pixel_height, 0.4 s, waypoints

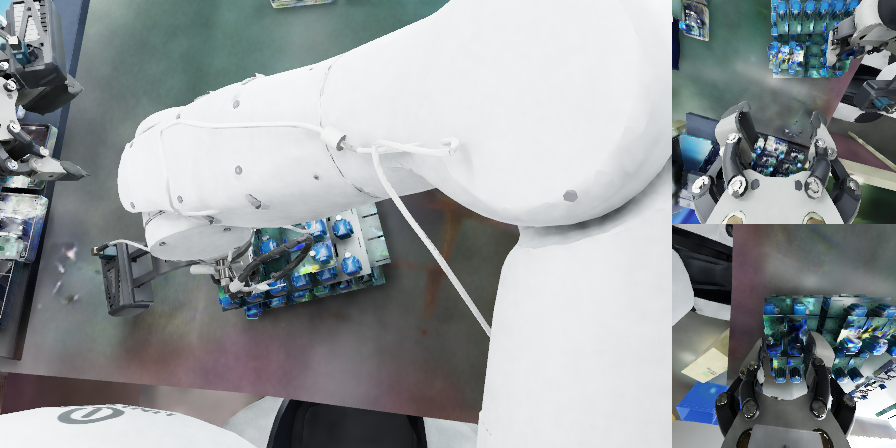R -230 693 153, -17 98 -5, -25 0 97, 55. L -365 559 258, 43 90 10, 24 0 -97, 72. Camera 843, -17 95 26, 98 17 0

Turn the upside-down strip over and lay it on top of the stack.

R242263146500500500515 L070136285500500500501
